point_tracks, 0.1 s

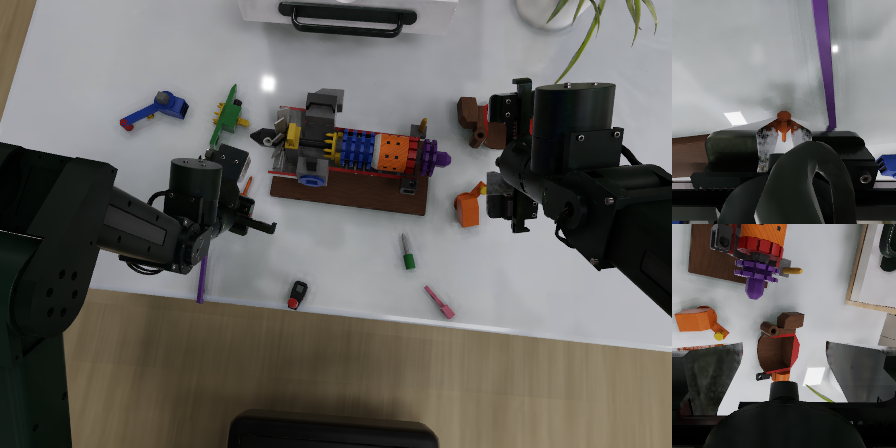R 198 -97 603, -7 -34 94, -8 -94 -34, 69. L -160 -35 788, 17 -24 96, -94 -33 8, 13. Camera 773, 0 -24 -97
0: (537.6, 169.0, 0.491)
1: (492.2, 181.3, 0.619)
2: (494.4, 110.9, 0.588)
10: (207.7, 219.7, 0.673)
11: (229.3, 199.6, 0.789)
12: (248.0, 206.2, 0.787)

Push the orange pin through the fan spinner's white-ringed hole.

0: (537.7, 169.0, 0.491)
1: (492.3, 181.5, 0.619)
2: (494.5, 110.7, 0.588)
10: (203.8, 215.3, 0.653)
11: (230.4, 196.2, 0.769)
12: (241.9, 200.3, 0.767)
